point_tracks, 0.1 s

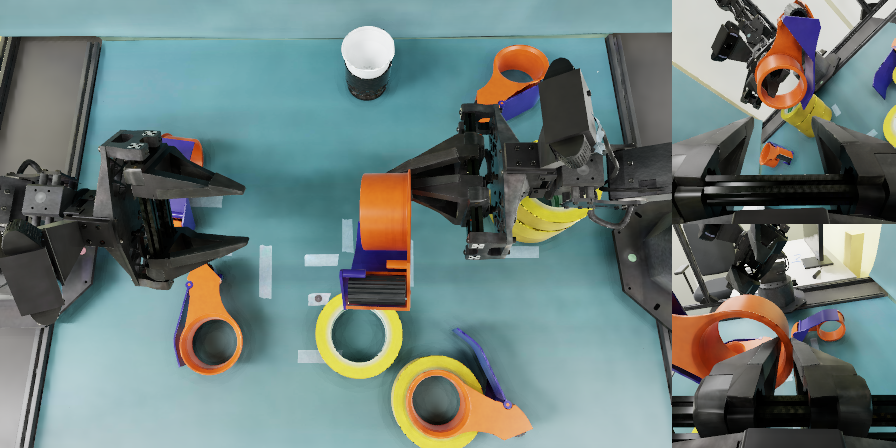R 65 -42 464, -99 1 16, 6 -91 40, 6. L -102 -7 442, 100 6 -3, -3 85 53, 51. Camera 679, -4 -28 -96
0: (526.6, 179.0, 0.445)
1: (400.4, 193.4, 0.459)
2: (400.5, 170.5, 0.469)
10: (105.1, 209.7, 0.445)
11: (231.8, 247.6, 0.460)
12: (225.2, 183.6, 0.423)

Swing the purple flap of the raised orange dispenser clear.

0: (505.1, 176.0, 0.446)
1: (380.3, 186.0, 0.450)
2: (379.9, 168.8, 0.459)
10: (120.3, 211.2, 0.449)
11: (247.0, 243.4, 0.462)
12: (238.5, 181.1, 0.424)
